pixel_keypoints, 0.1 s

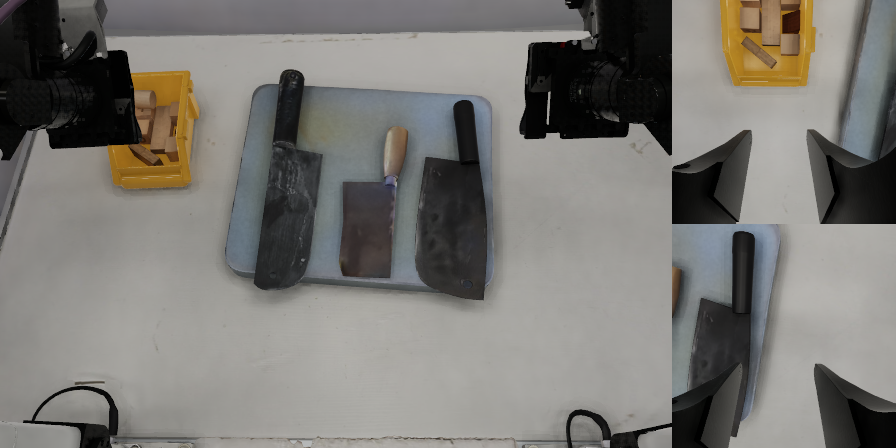R 262 -121 642, -2 -23 97, 100 -4 1, 59. L -277 -116 653, -1 -22 98, 100 -6 0, 49. Camera 736, -3 -43 -90

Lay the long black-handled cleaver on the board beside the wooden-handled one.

R780359478691353482759347483 L232370500304359500254364500
